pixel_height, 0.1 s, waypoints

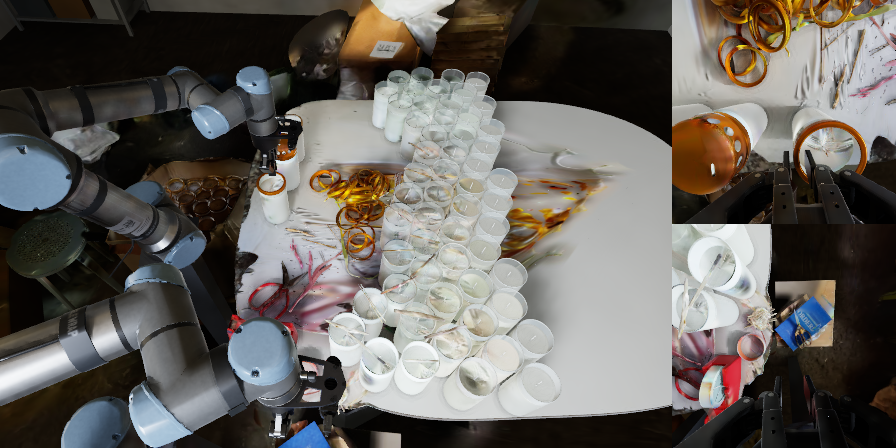R -85 779 153, 0 100 0, -9 0 -100, 28. L -184 871 801, 1 100 3, -9 3 -100, 21. Camera 1040, 0 82 57, 100 0 0

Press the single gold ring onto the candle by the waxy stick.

R289402262501500501501 L272158218500500500506
